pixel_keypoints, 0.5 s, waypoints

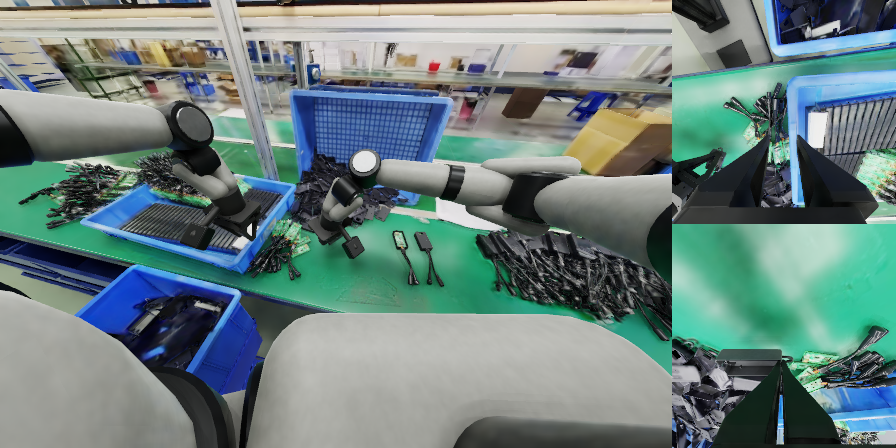R -29 43 556, -18 53 83, -75 47 -46, 1. L -222 27 464, -1 70 72, -94 -25 24, 33. Base. Camera 482, 0 -70 -72

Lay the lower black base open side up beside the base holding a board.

R502481489499514492494516502 L391458499401511501421520497 B500500500
